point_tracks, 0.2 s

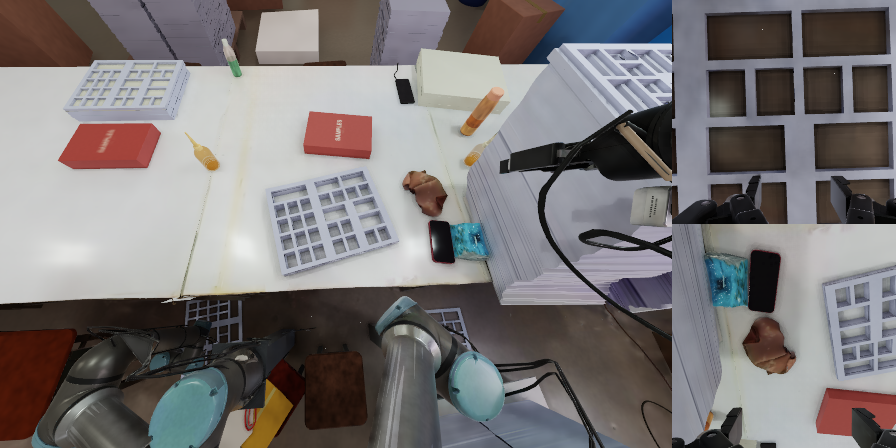R 338 -102 351, -3 -11 99, -100 3 -3, 87. L -779 723 1152, -2 38 92, 17 91 -37, 60. Camera 1436, 3 -38 -92
0: (627.0, 148.4, 0.232)
1: (555.6, 166.0, 0.353)
2: (496.7, 167.6, 0.350)
10: (188.5, 352.7, 1.041)
11: (201.6, 356.1, 1.137)
12: (202.7, 340.4, 1.167)

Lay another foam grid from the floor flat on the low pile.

0: (627.0, 148.4, 0.232)
1: (555.7, 166.0, 0.353)
2: (496.7, 167.6, 0.350)
10: (196.7, 352.0, 1.068)
11: (209.1, 355.2, 1.164)
12: (209.5, 340.1, 1.193)
